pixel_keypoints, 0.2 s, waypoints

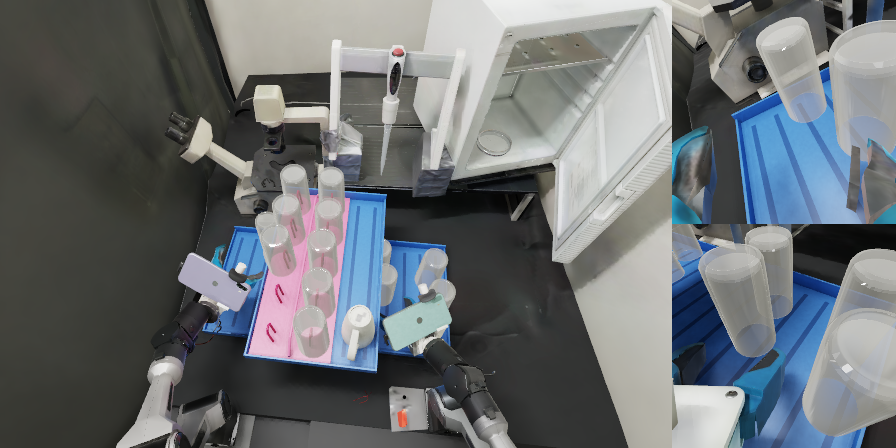R 145 221 982, -31 -32 90, 92 -34 20, 79. L -256 102 1012, 23 -46 86, 86 50 4, 88. Camera 993, -1 -56 -83

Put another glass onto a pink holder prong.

R577664500537636499572613501 L392605495437584484402547498
